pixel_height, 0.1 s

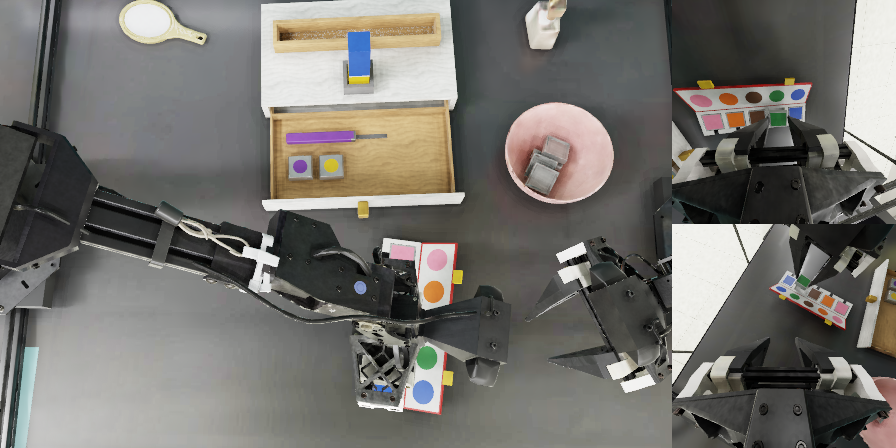R 209 712 45, -65 71 -26, -38 0 93, 41. L 43 751 30, 15 97 -18, -15 -15 -98, 32. Camera 804, -3 97 24, 100 4 0

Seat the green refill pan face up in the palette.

R549335092500500500501 L393352037501500503489
